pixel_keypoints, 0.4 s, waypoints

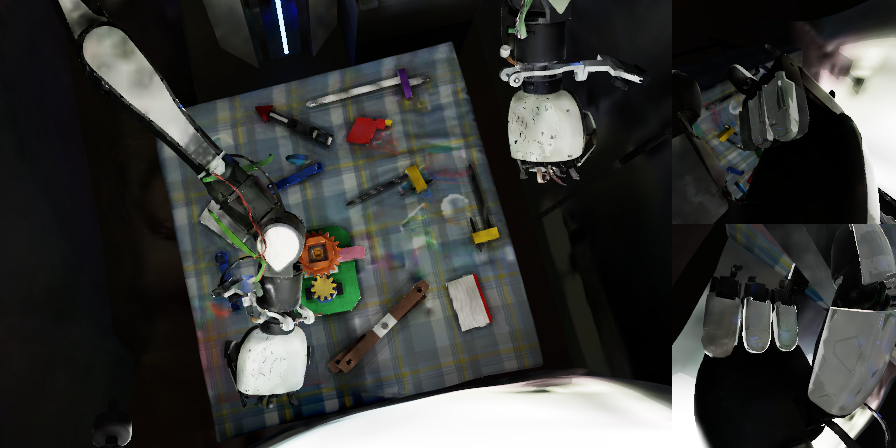R -98 187 1069, 26 20 95, 7 -98 18, 25, tips 40 99 71, 40 48 77, 22 77 8, 37 76 -6, 51 75 -20. L 304 -118 1016, 0 12 99, 5 99 -12, 28, tips 45 -96 67, 42 -41 69, 27 -70 9, 41 -69 -5, 55 -66 -17. Camera 1104, 0 -20 -98

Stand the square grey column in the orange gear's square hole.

R362635437408647445408616440i500500500 L747339500719401500717345500t500500500
